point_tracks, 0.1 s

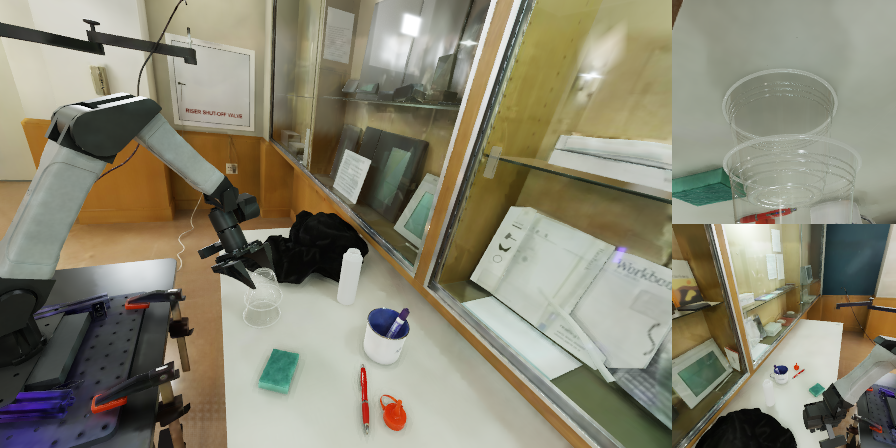R -181 133 659, 38 91 14, 51 -33 79, 64. Camera 527, 13 -90 -41
0: (241.8, 233.6, 0.643)
1: (249.5, 286.6, 0.626)
2: (274.5, 269.8, 0.693)

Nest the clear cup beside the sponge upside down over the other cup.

0: (242.5, 243.6, 0.655)
1: (249.6, 296.0, 0.636)
2: (273.9, 279.4, 0.703)
